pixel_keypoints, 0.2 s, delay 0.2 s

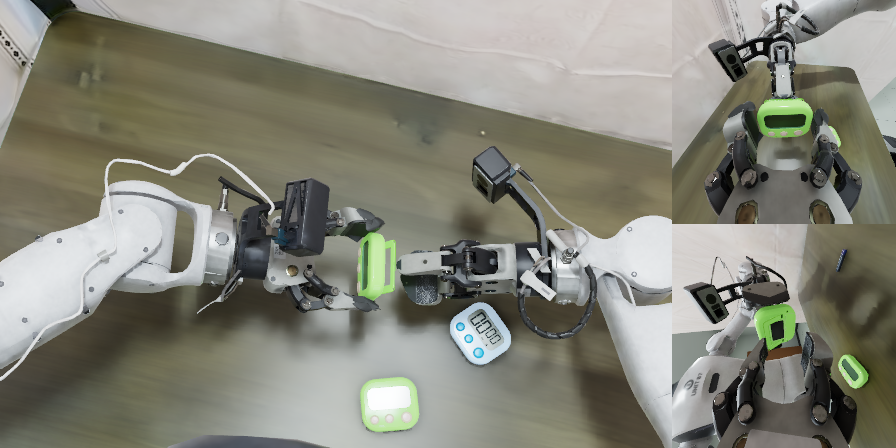R 76 50 893, -99 2 14, 14 28 95, 48. L 39 44 879, 98 12 17, -7 96 -28, 73. Camera 1044, 0 -28 -96

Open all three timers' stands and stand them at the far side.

R678567496562559498566578494 L424543500535599507538528493
